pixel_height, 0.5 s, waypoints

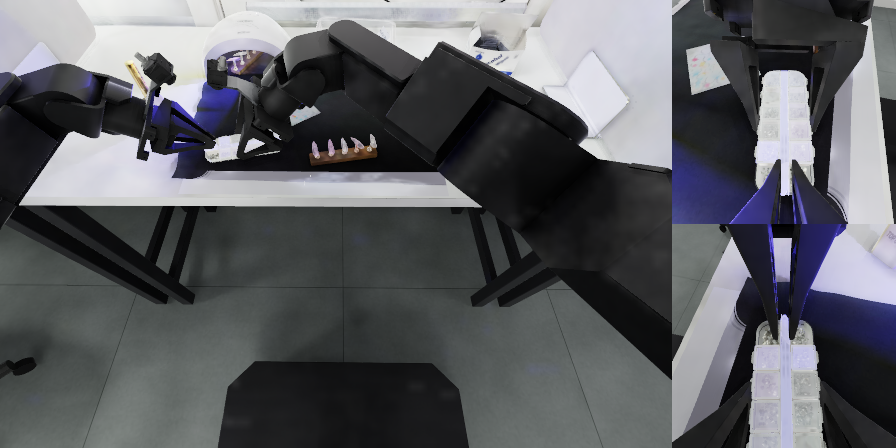R -158 373 379, -69 71 -14, -21 -2 98, 52. L -210 358 366, 78 61 17, 22 -1 -97, 8. Base. Camera 390, 0 86 50, 100 -1 0

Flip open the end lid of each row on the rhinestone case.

R242142018498502498490 L204134051499502500502 B500500500
